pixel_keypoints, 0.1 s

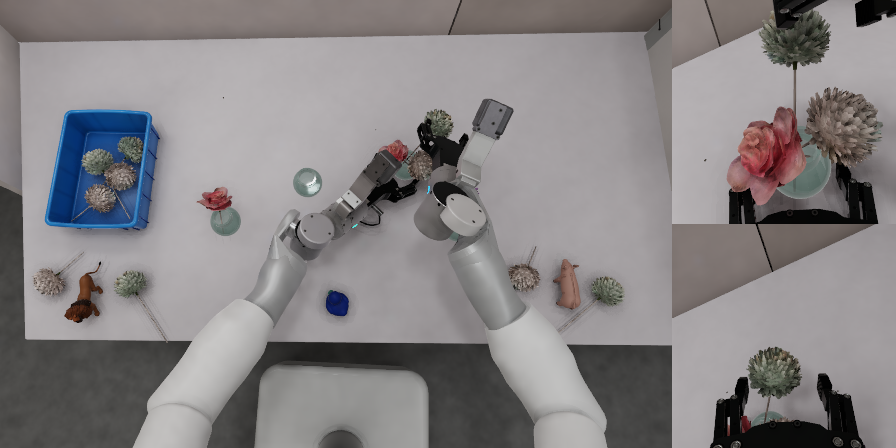R 197 -164 821, 15 -66 74, 93 36 13, 66. L 131 -111 928, 66 -53 54, 70 69 -18, 72. Camera 895, 0 -25 -97

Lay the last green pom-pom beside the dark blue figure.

R606413520581345518626373520 L528461501582442501548395502
